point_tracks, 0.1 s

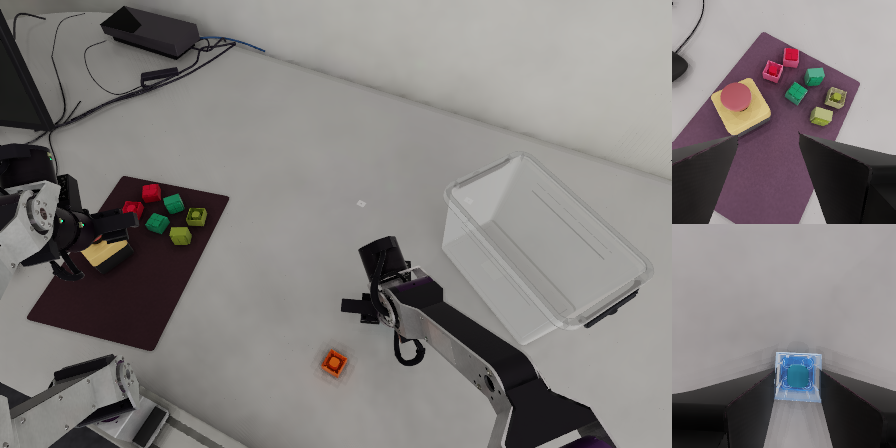R 94 157 749, 3 24 97, 100 8 -5, 31. L -385 19 680, -15 9 98, 96 -24 17, 52. Camera 729, 0 -56 -83
0: (396.0, 309.2, 0.632)
1: (374.2, 310.8, 0.750)
2: (402.9, 313.3, 0.748)
10: (62.7, 230.8, 0.562)
11: (122.0, 230.6, 0.686)
12: (75.3, 241.5, 0.674)

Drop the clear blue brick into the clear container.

0: (397.9, 308.0, 0.624)
1: (384.9, 310.8, 0.741)
2: (396.2, 311.8, 0.740)
10: (62.8, 230.8, 0.562)
11: (122.5, 230.4, 0.687)
12: (74.8, 241.6, 0.674)
